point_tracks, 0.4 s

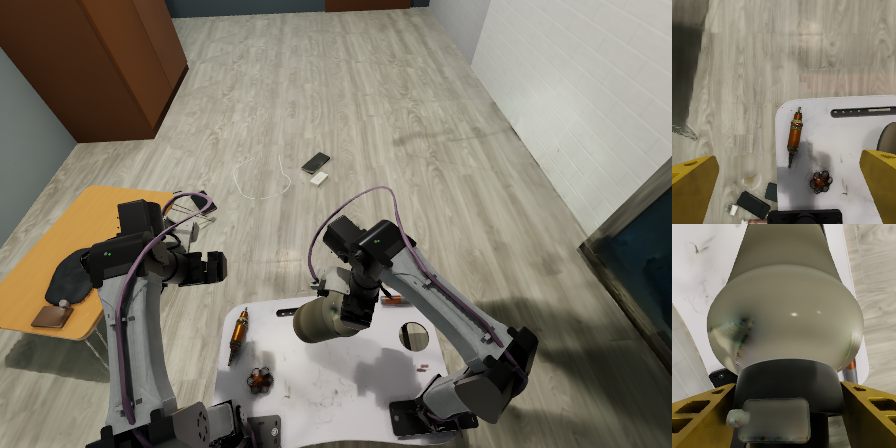R 45 176 685, -11 61 79, 21 -76 61, 64. L -303 103 675, 0 23 97, 99 -11 3, 94. Camera 881, -2 -62 -78
0: (366.7, 279.0, 0.590)
1: (353.2, 323.1, 0.659)
2: (359.6, 287.7, 0.710)
10: (165.8, 266.7, 0.558)
11: (221.8, 269.0, 0.676)
12: (168.1, 274.9, 0.673)

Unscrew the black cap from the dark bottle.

0: (366.8, 276.7, 0.594)
1: (353.0, 312.3, 0.674)
2: (358.8, 295.4, 0.701)
